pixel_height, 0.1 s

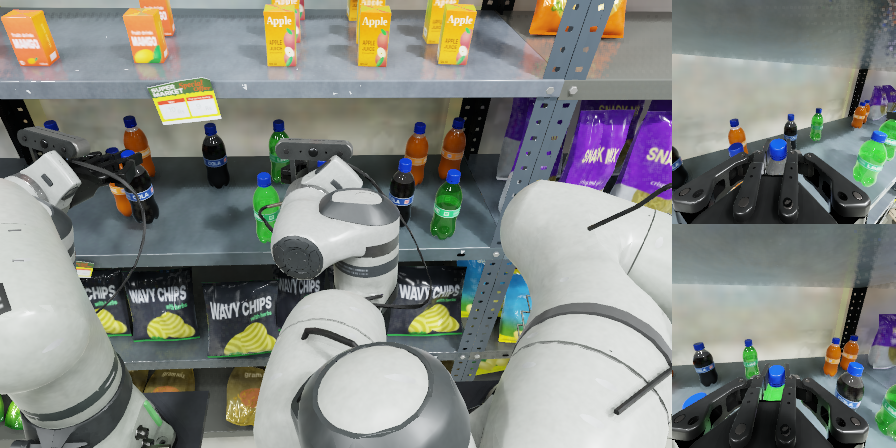R -18 500 786, 8 18 98, 100 0 -8, 27. L -392 501 789, 41 17 90, 91 -1 -42, 27. Camera 690, 1 64 77, 100 -2 0

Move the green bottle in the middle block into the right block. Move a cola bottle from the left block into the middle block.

R329151191500502500473 L145155189500507500473
